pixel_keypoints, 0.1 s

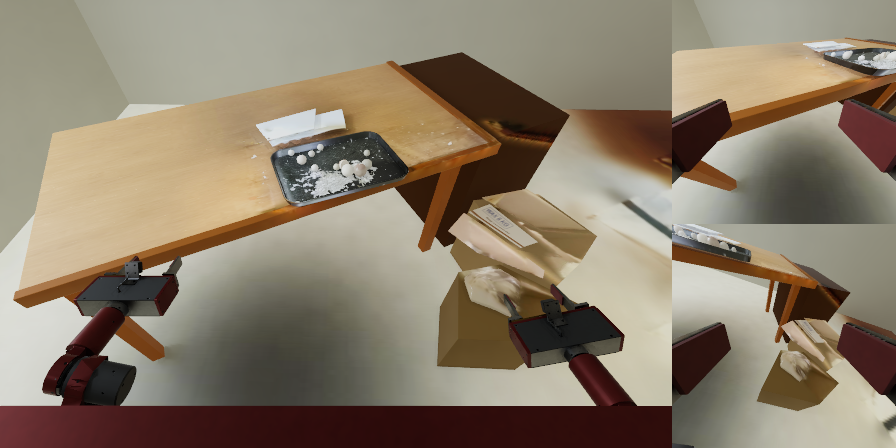R 425 159 696, 0 -48 88, 96 -26 -14, 92. L -416 91 741, 1 -49 87, 100 0 -1, 92. Base. Head 0 50. Camera 718, 0 -65 -76

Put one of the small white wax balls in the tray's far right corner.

R728674500669617499719601501 B510499503
